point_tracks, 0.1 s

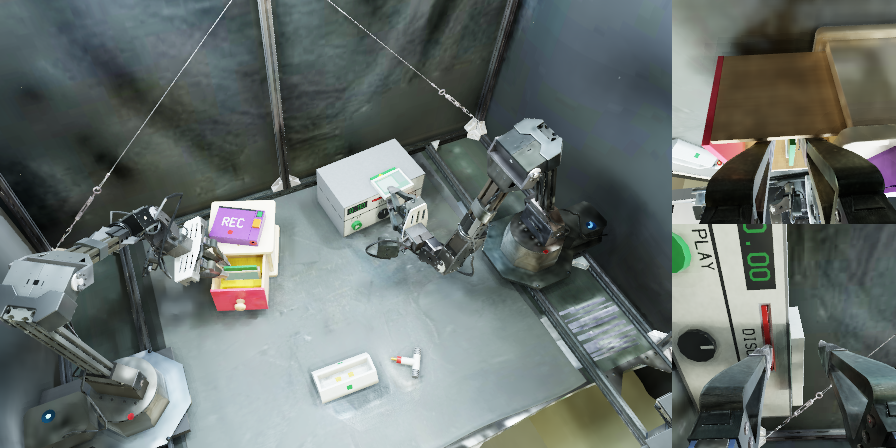R 131 -66 1244, -52 -68 52, 0 -61 -80, 37. L -245 99 1158, 51 50 71, -5 -80 60, 16. Camera 1075, 0 -61 -80
0: (422.0, 230.8, 1.182)
1: (390.2, 203.8, 1.267)
2: (392.2, 188.1, 1.221)
10: (186.4, 243.4, 1.074)
11: (225.6, 262.0, 1.169)
12: (224.3, 276.1, 1.148)

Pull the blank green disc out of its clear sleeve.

0: (422.0, 229.8, 1.183)
1: (390.6, 202.6, 1.267)
2: (392.6, 187.1, 1.223)
10: (186.4, 243.9, 1.075)
11: (225.3, 262.5, 1.171)
12: (224.0, 276.5, 1.149)
